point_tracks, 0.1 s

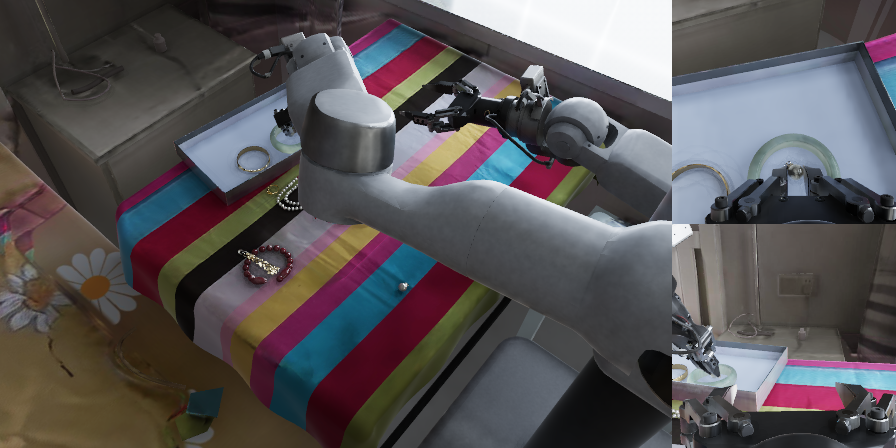R 146 -232 1110, -82 -26 51, 53 -66 52, 88. L -91 -182 1186, -23 19 95, 88 -37 29, 13. Camera 841, 0 -62 -79
0: (475.2, 110.0, 1.049)
1: (400.8, 116.0, 1.082)
2: (427.7, 83.9, 1.139)
10: (300.9, 110.1, 1.072)
11: (297.9, 129.6, 1.191)
12: (282.8, 135.2, 1.182)

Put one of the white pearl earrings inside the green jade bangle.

10: (298.4, 112.5, 1.079)
11: (297.9, 130.7, 1.200)
12: (277.0, 138.4, 1.187)
